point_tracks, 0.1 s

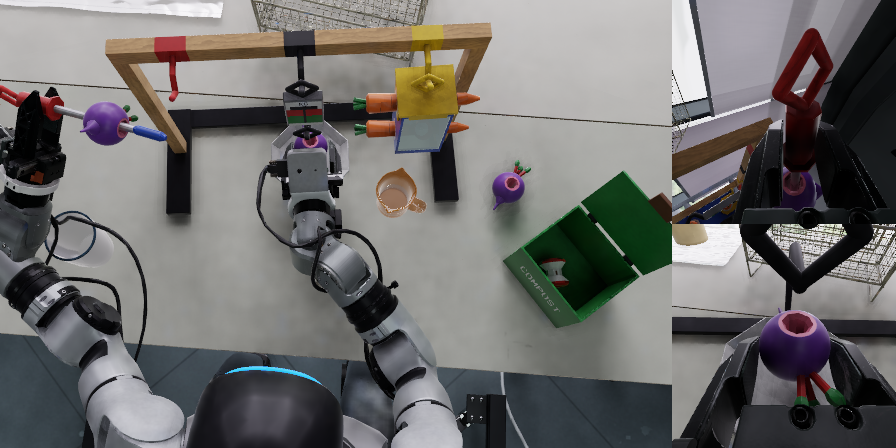R -36 -108 894, -4 -81 59, 100 -4 0, 47. L -325 -139 696, 36 -83 -43, -30 33 -90, 18. Camera 927, 0 -25 -97
0: (312.2, 215.5, 0.823)
1: (287.4, 149.2, 0.894)
2: (334.7, 147.1, 0.894)
10: (27.5, 191.0, 0.748)
11: (31.0, 101.5, 0.680)
12: (55.3, 96.2, 0.713)

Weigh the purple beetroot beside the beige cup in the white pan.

0: (311.5, 216.1, 0.825)
1: (302.7, 149.2, 0.896)
2: (318.9, 148.5, 0.896)
10: (26.7, 191.3, 0.747)
11: (35.6, 100.5, 0.687)
12: (48.8, 97.6, 0.705)
